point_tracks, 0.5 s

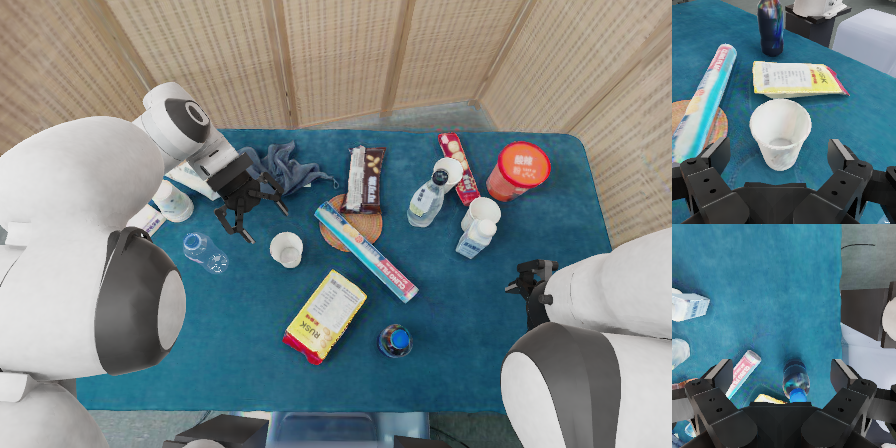R 262 143 529, -1 36 93, -11 93 -36, 85. L -146 5 785, 56 76 33, -72 64 -25, 85. Camera 849, 1 -36 -93
0: (564.8, 311.0, 0.417)
1: (513.0, 286.3, 0.548)
2: (517.4, 360.0, 0.510)
10: (232.6, 182.2, 0.745)
11: (249.7, 242.3, 0.772)
12: (287.1, 211.2, 0.798)

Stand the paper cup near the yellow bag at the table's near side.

10: (246.3, 200.8, 0.777)
11: (262.6, 257.9, 0.804)
12: (298.0, 227.3, 0.830)
